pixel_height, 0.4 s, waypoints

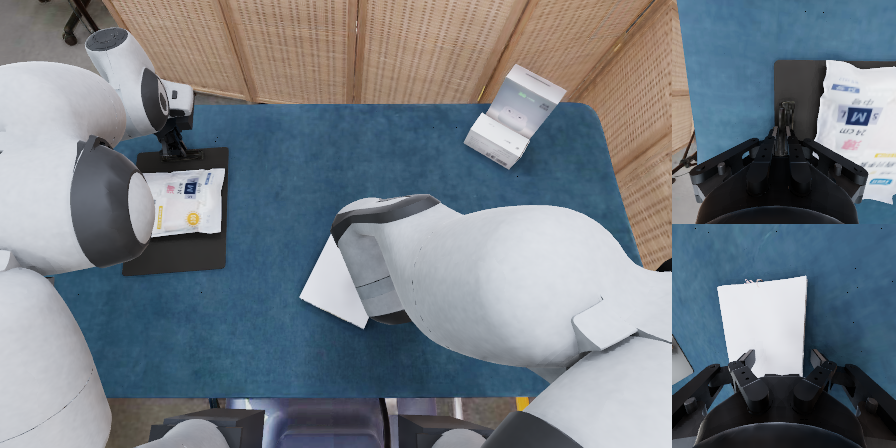R 77 807 207, -30 94 15, 85 34 -40, 85. L -382 810 527, 0 100 0, 8 0 -100, 11. Camera 837, 0 93 38, 100 0 0

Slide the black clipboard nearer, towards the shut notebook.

R372276025500499501499 L180150025500499500499
